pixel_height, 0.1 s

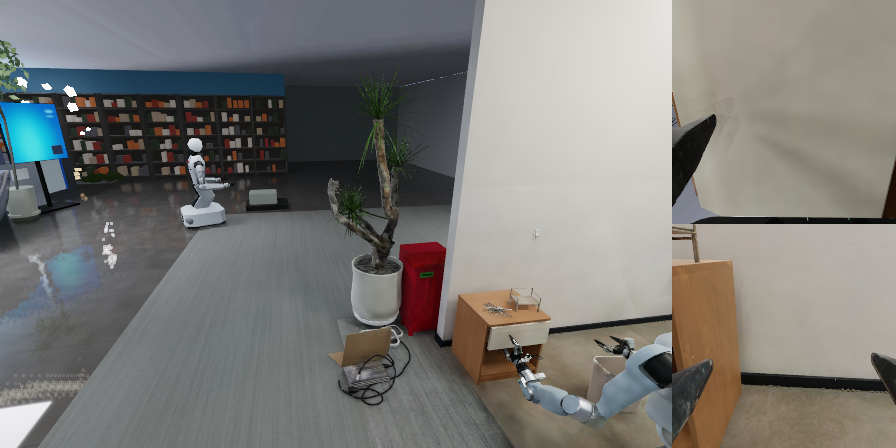R 1461 1148 1468, -20 4 98, 98 -7 21, 101. L 982 1219 1544, -15 -39 91, -6 92 39, 101. Camera 1481, 0 32 95, 100 0 0

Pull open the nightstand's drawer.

L510344262500500500500
